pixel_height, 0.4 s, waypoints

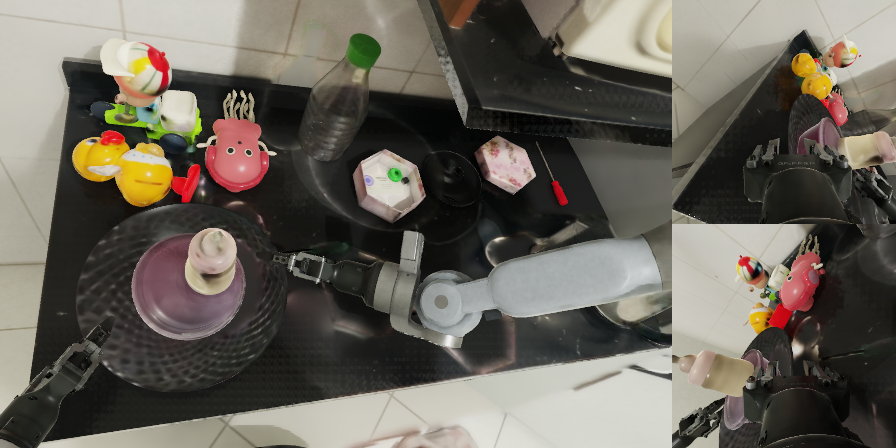R 93 641 296, -84 44 33, 54 78 33, 42. L -125 643 155, 22 51 83, 54 -78 33, 42. Camera 690, 27 83 49, 95 -31 0

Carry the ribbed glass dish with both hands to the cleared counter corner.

R282260058500499500501 L089343057499499500501
